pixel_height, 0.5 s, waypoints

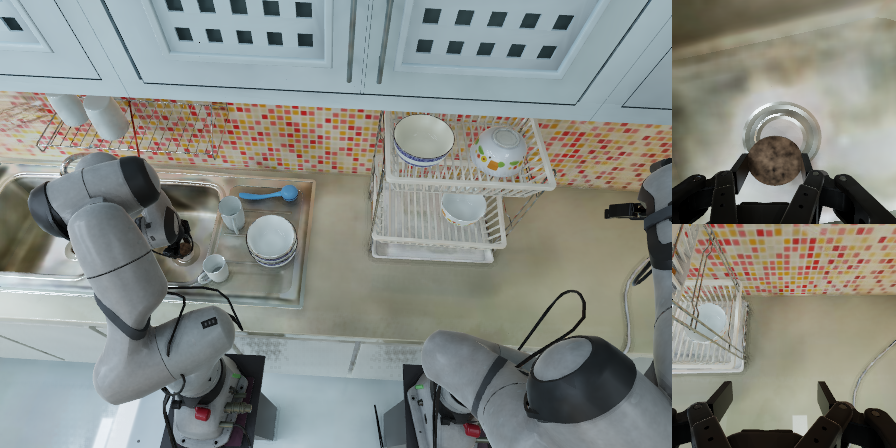R 675 715 470, 3 88 48, 100 0 -6, 88. L -523 1242 645, -1 100 1, 23 -1 97, 59. Camera 1109, 2 85 52, 100 -2 0

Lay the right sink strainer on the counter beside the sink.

R626215394500500500501 L194237056512500512486
